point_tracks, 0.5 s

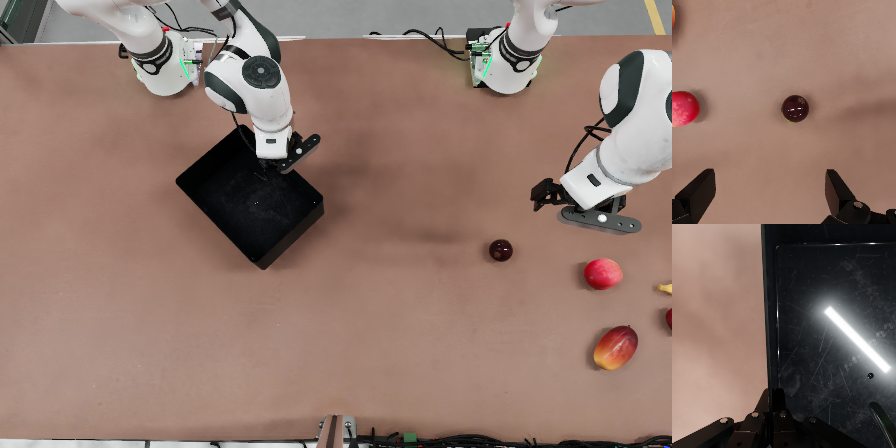R -135 -156 1058, 0 35 94, -71 66 -25, 5. L 456 -25 821, 6 32 94, -96 -22 14, 89. Camera 1064, -2 -33 -94
0: (278.5, 139.9, 0.946)
1: (288.1, 162.1, 1.061)
2: (281.2, 167.9, 1.055)
10: (590.2, 188.0, 0.708)
11: (531.2, 206.1, 0.829)
12: (586.8, 217.9, 0.814)

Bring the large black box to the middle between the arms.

0: (305.3, 154.3, 0.937)
1: (310.2, 175.5, 1.052)
2: (307.3, 181.9, 1.045)
10: (541.4, 219.1, 0.854)
11: (496.3, 227.1, 0.975)
12: (540.7, 244.8, 0.959)
